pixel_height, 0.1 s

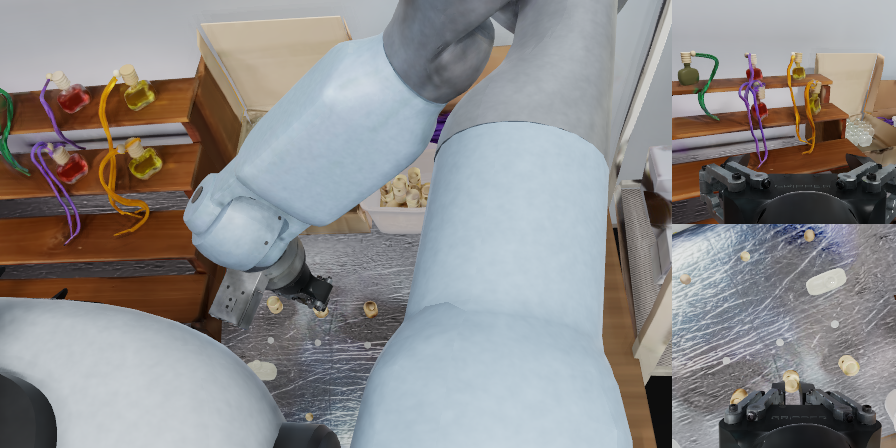R -162 807 389, 8 99 15, -90 0 44, 16. L -490 653 381, 38 26 89, 92 -3 -38, 104. Camera 840, -14 83 54, 99 17 0

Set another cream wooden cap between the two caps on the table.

R320304025501500500484
